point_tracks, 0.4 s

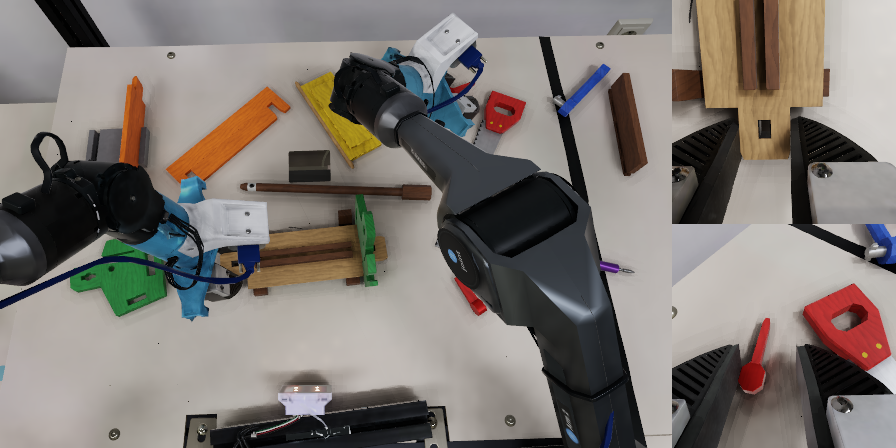R 183 -199 713, 63 -20 75, 60 74 -31, 39. L -139 54 619, 25 32 92, 12 93 -35, 32. Camera 619, 0 -34 -94
0: (416.6, 91.6, 0.623)
1: (443.5, 80.1, 0.722)
2: (469.8, 105.3, 0.703)
10: (180.3, 239.0, 0.509)
11: (231.3, 284.4, 0.610)
12: (229.9, 246.5, 0.628)

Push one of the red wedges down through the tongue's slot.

0: (411.5, 89.4, 0.628)
1: (443.4, 84.6, 0.724)
2: (452.5, 93.0, 0.718)
10: (180.5, 239.2, 0.509)
11: (231.0, 272.7, 0.616)
12: (230.4, 258.1, 0.623)
